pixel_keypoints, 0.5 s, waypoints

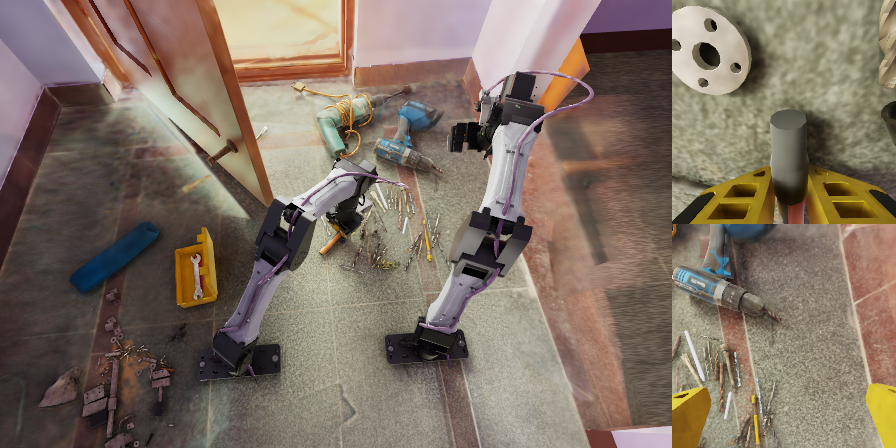R 342 -192 893, 3 -2 100, 100 6 -3, 94. L 17 20 1066, -8 56 82, 76 58 -31, 16. Camera 964, -1 -47 -88

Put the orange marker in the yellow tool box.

R659366500614381500664385500 L510459453509502460503496455
